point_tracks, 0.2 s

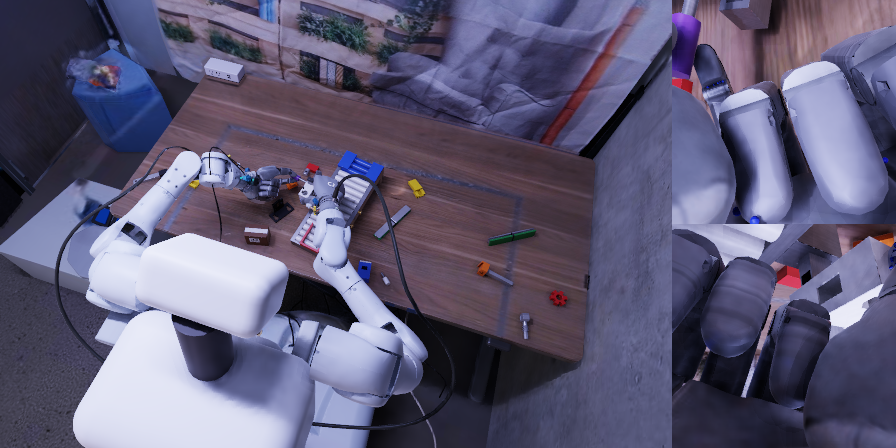R -77 -95 1381, -34 16 93, -50 80 -32, 59, tips -56 -130 242, -55 -205 242, -19 -135 144, 4 -133 146, 21 -137 140. L -127 -146 1401, 100 4 6, -7 54 84, 11, tips -76 156 213, -77 177 215, -35 142 114, -14 142 110, 7 145 107. Camera 1221, 0 -51 -86
0: (323.0, 183.1, 1.270)
1: (317.3, 182.7, 1.394)
2: (303.9, 203.0, 1.368)
3: (-0.056, -0.130, 0.242)
4: (-0.055, -0.205, 0.242)
5: (-0.019, -0.135, 0.144)
6: (0.004, -0.133, 0.146)
7: (0.021, -0.137, 0.140)
10: (256.0, 175.3, 1.393)
11: (295.1, 180.1, 1.414)
12: (295.1, 173.8, 1.388)
13: (-0.076, 0.156, 0.213)
14: (-0.077, 0.177, 0.215)
15: (-0.035, 0.142, 0.114)
16: (-0.014, 0.142, 0.110)
17: (0.007, 0.145, 0.107)

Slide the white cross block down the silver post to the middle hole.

0: (322.9, 183.0, 1.269)
1: (313.6, 188.2, 1.386)
2: (307.6, 197.3, 1.375)
4: (-0.054, -0.205, 0.242)
10: (258.8, 176.5, 1.391)
11: (297.9, 180.2, 1.407)
12: (297.9, 176.1, 1.390)
